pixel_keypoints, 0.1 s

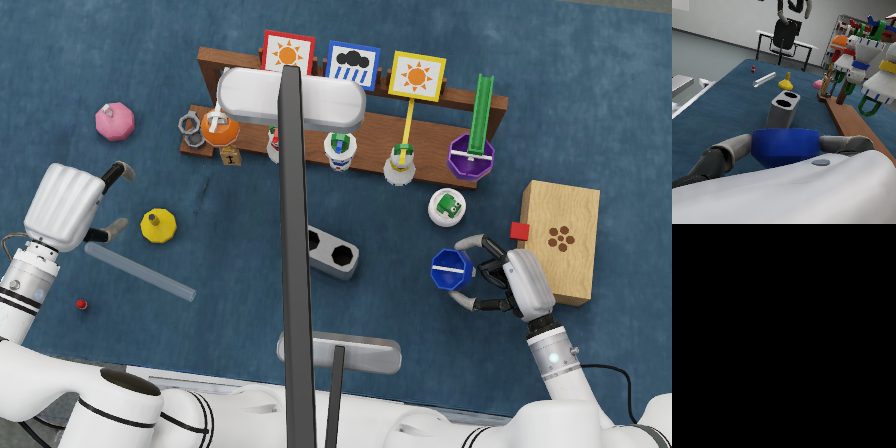R 187 72 1269, -97 -13 22, 13 -99 1, 60, tips -3 83 137, -14 135 153, -14 79 81, -30 80 71, -46 83 61. L -295 -33 1162, 62 -7 78, 21 -95 -25, 54, tips 2 82 134, 19 131 150, 18 80 81, 34 81 71, 54 79 71. Camera 1354, 0 -26 -97

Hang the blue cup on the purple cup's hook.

R701573506620571493624536494t500500500 L213471500294424499286506501t500500500i500500500
